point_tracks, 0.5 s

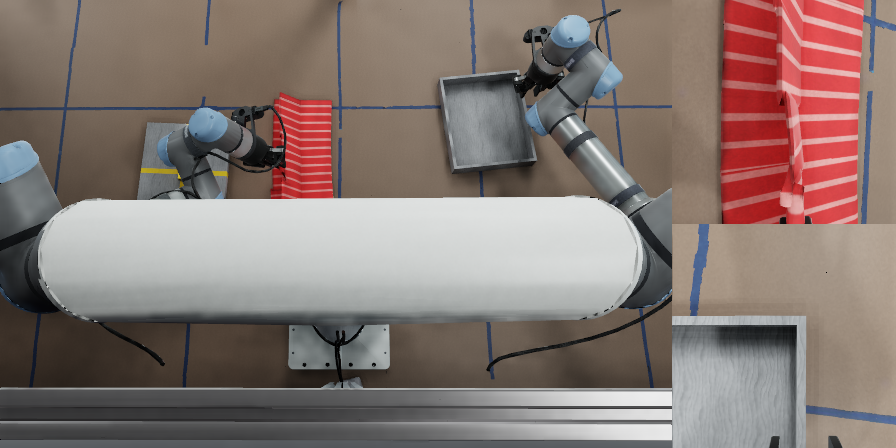R 532 -363 1643, 1 25 97, 99 -11 1, 36. L -150 -162 1605, 47 20 86, 88 -15 -45, 12. Camera 1602, -1 -24 -97
0: (543.1, 70.9, 1.527)
1: (518.9, 93.5, 1.643)
2: (539.1, 91.4, 1.644)
10: (253.9, 150.2, 1.502)
11: (285.2, 162.8, 1.598)
12: (275.3, 165.1, 1.612)

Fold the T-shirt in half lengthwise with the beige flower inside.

0: (543.2, 70.9, 1.527)
1: (519.0, 93.5, 1.643)
2: (539.0, 91.4, 1.644)
10: (245.4, 153.0, 1.520)
11: (276.3, 165.2, 1.616)
12: (270.4, 166.7, 1.626)
